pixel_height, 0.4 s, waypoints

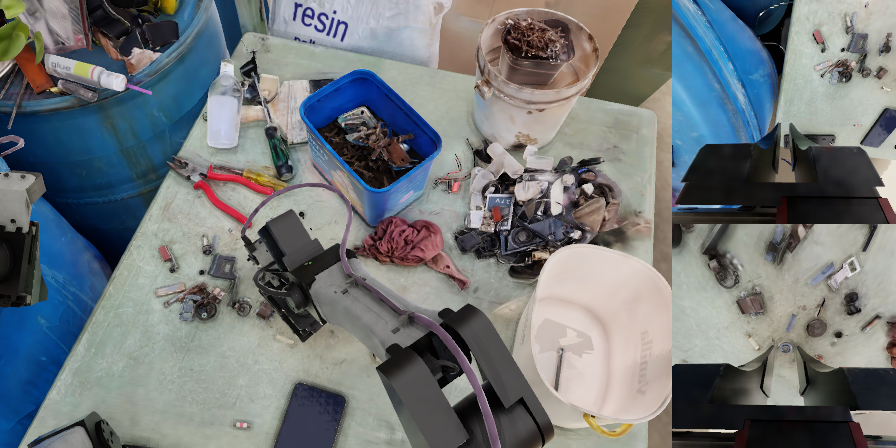R -41 799 275, -22 95 23, 73 0 69, 33. L -389 635 259, 5 91 41, 99 0 -11, 13. Camera 815, 0 87 49, 100 0 0

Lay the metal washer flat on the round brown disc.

R309319012500501501481 L035290180500500500499
